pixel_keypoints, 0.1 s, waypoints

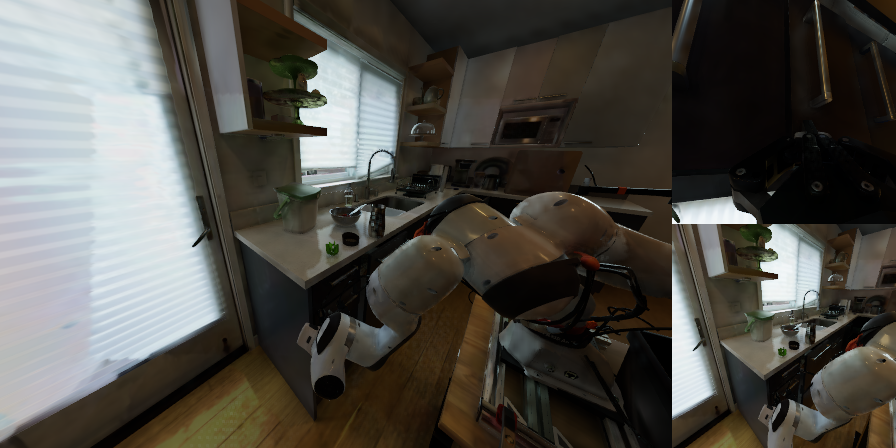R -49 372 768, -9 -1 100, 31 95 3, 0. Camera 413, 1 -93 -36

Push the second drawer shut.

R487660507485631505487638506
